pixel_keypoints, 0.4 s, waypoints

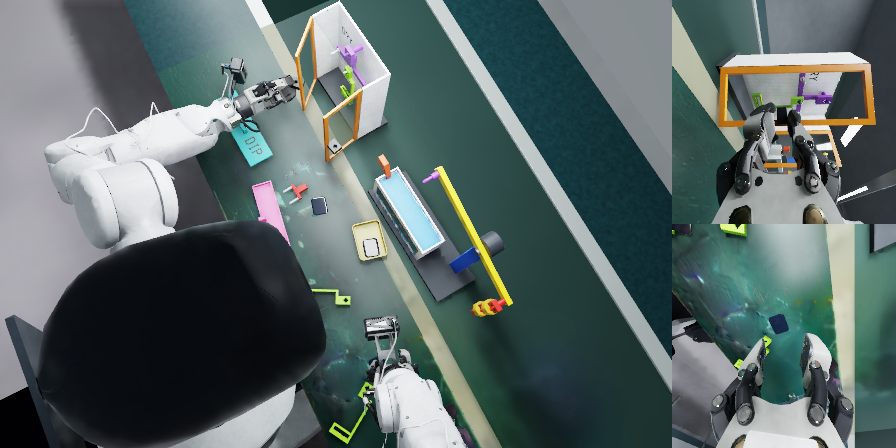R 113 298 1066, -3 -2 100, 99 -13 3, 50. L -114 -343 1216, 87 -47 12, 1 -23 -97, 14. Camera 1213, 0 -23 -97

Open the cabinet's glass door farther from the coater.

R561734500537710500566704500 L408323501451285504453294498
